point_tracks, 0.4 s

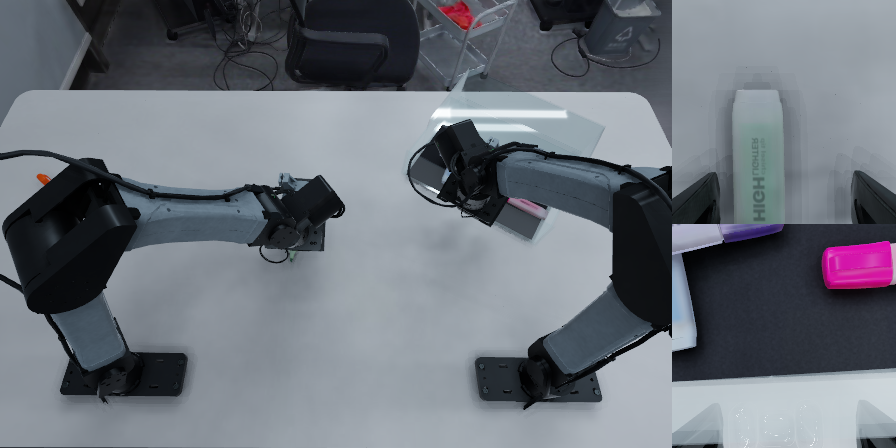R 272 -45 798, 27 10 96, 81 51 -28, 66. L -73 17 797, 4 4 100, 100 5 -4, 64. Camera 733, 0 -47 -88
0: (474.5, 191.0, 0.683)
1: (451.6, 191.3, 0.811)
2: (490.4, 212.4, 0.786)
10: (290.3, 231.1, 0.677)
11: (320.3, 233.5, 0.795)
12: (278.8, 231.5, 0.799)

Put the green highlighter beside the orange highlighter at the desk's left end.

0: (484.2, 166.7, 0.709)
1: (460.3, 170.8, 0.836)
2: (498.7, 190.0, 0.811)
10: (285.5, 233.3, 0.685)
11: (315.1, 237.8, 0.803)
12: (273.8, 235.1, 0.805)
